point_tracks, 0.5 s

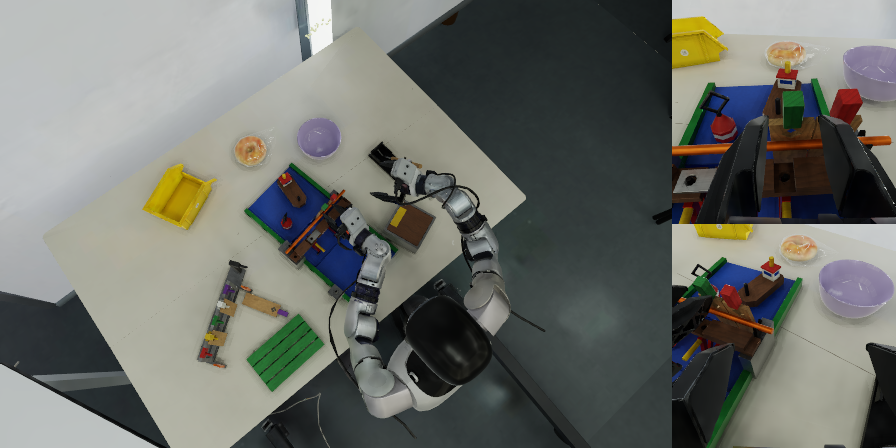R 112 -116 1131, -86 -16 49, 32 -91 26, 82. L -15 -32 1153, -70 -59 39, 70 -66 25, 30. Camera 1215, 0 -30 -95
0: (423.4, 185.0, 1.072)
1: (373.3, 197.1, 1.118)
2: (385.0, 162.2, 1.145)
10: (363.4, 239.5, 1.106)
11: (337.2, 205.7, 1.159)
12: (323.8, 218.2, 1.147)

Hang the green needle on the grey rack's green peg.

0: (423.4, 184.9, 1.072)
1: (373.3, 197.0, 1.118)
2: (385.1, 162.2, 1.145)
10: (357.0, 234.5, 1.115)
11: (327.9, 204.4, 1.166)
12: (321.5, 210.3, 1.160)
